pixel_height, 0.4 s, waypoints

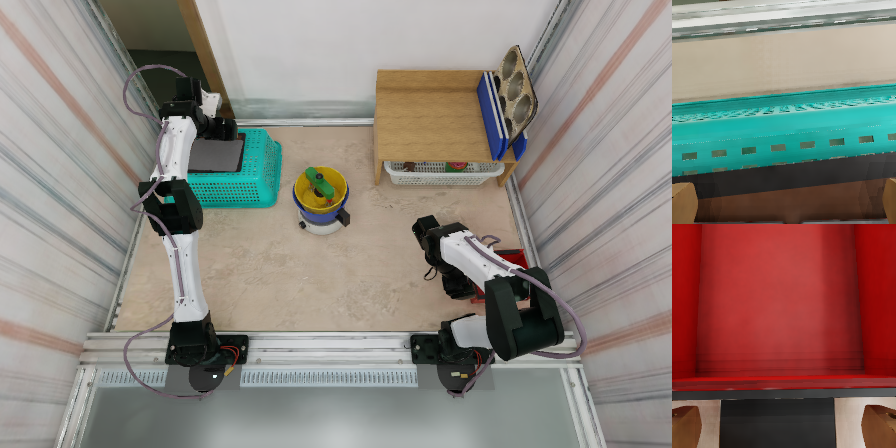R 325 909 339, 57 82 1, 3 0 -100, 68. L -365 829 774, 5 84 55, 100 -1 -8, 79. Camera 960, -1 88 48, 100 1 0

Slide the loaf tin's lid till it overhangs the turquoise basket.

R465278052500500500499 L219135120500501500501
